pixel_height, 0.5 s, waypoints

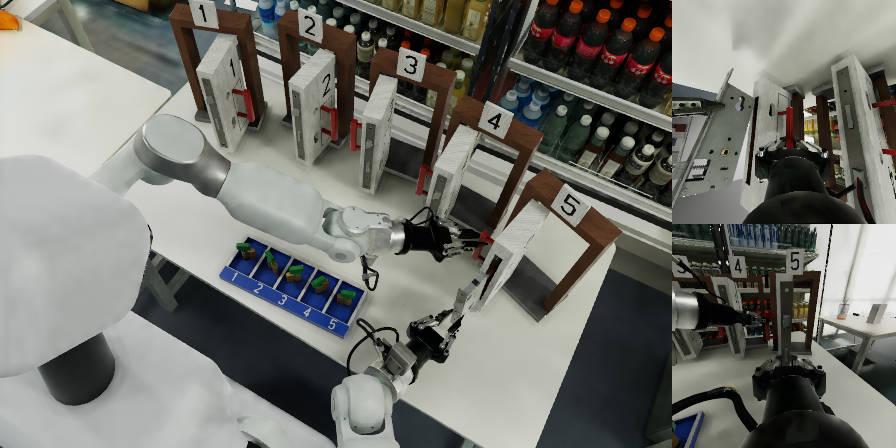R 239 1064 416, 68 31 67, 70 0 -71, 20. L 296 1013 555, 95 29 13, -14 0 99, 16. Camera 1179, 0 86 51, 100 0 0

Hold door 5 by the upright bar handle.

R459313115500499500480 L482240167500500500494
